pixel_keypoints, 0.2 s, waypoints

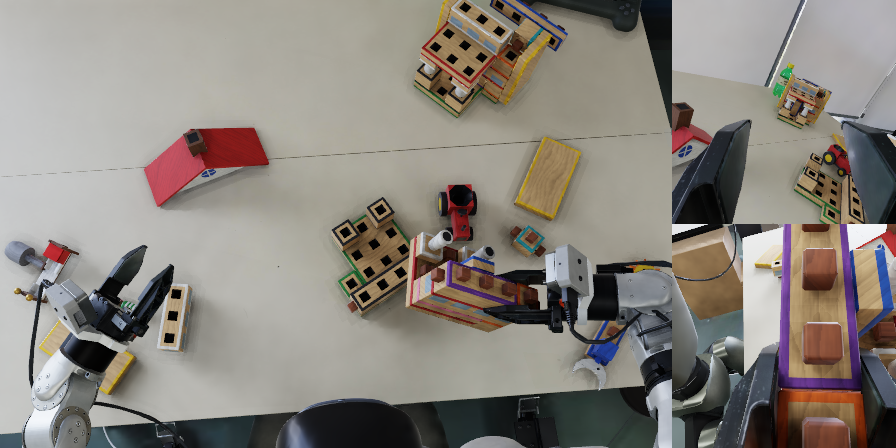R 190 88 763, -95 3 31, 12 -88 47, 31. L -218 47 753, 55 -82 15, 73 39 -56, 52. Camera 950, 0 -31 -95

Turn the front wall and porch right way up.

R747614524644621501644578493 L284685525350567510318537524
